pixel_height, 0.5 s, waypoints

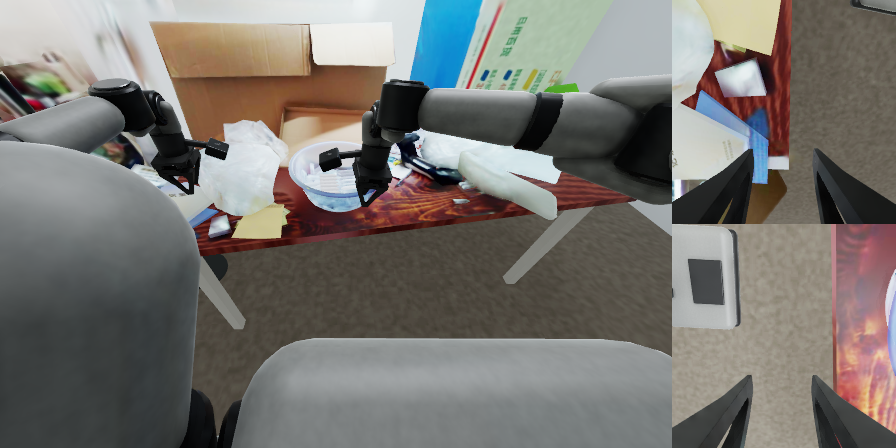R 65 350 427, -11 99 -1, -5 0 100, 41. L -353 347 469, -4 100 -1, 17 -1 -99, 40. Base. Camera 572, 0 72 70, 100 0 0

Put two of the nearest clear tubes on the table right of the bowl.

R364197222500500500499 L191185225500500500499 B525502502
